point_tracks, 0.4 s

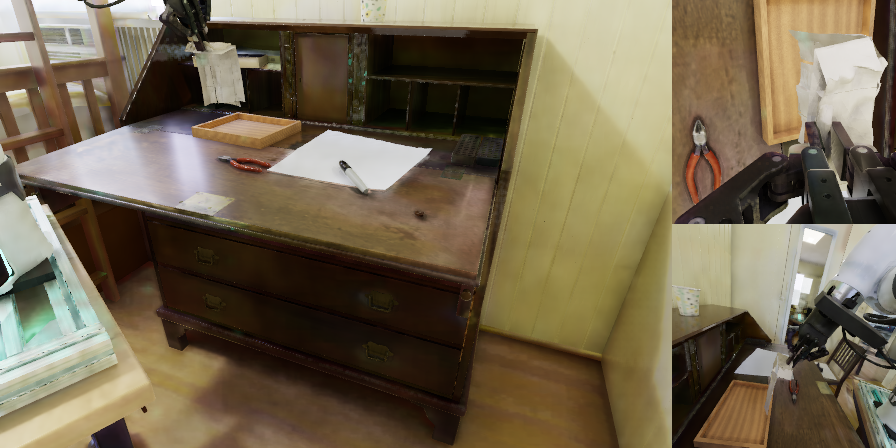R -282 -380 867, 17 65 74, 45 -72 53, 9. Camera 302, 1 -88 -47
0: (175.7, -19.1, 0.778)
1: (197.4, 46.3, 0.860)
2: (205.9, 39.7, 0.875)

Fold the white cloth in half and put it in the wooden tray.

0: (177.4, -24.2, 0.780)
1: (201.6, 39.7, 0.866)
2: (207.1, 34.9, 0.877)
